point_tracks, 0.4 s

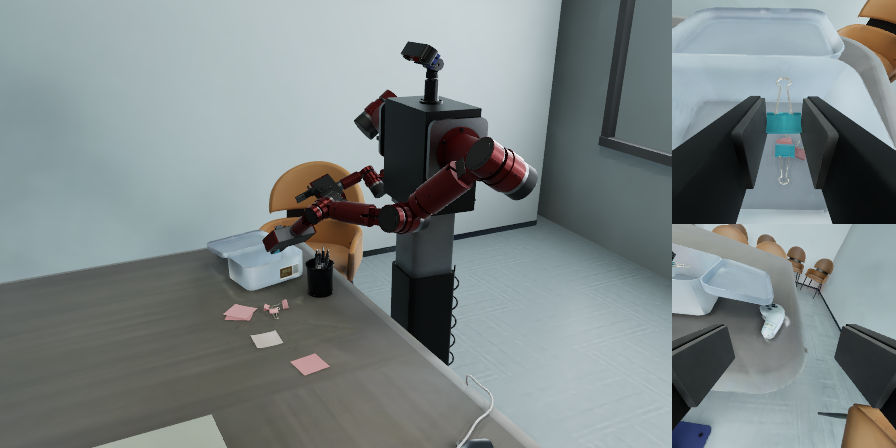R -121 -71 2383, -87 47 -16, -43 -55 71, 78. L -198 79 2105, -47 38 79, 79 -22 57, 23. Camera 890, 0 -94 -34
0: (331.7, 190.4, 2.402)
1: (309.1, 212.0, 2.348)
2: (298.9, 198.2, 2.418)
10: (291.6, 234.4, 2.010)
11: (282.0, 246.3, 2.117)
12: (270.9, 249.4, 2.092)

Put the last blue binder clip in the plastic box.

10: (291.7, 241.0, 2.017)
11: (279.2, 253.3, 2.118)
12: (274.2, 254.8, 2.106)
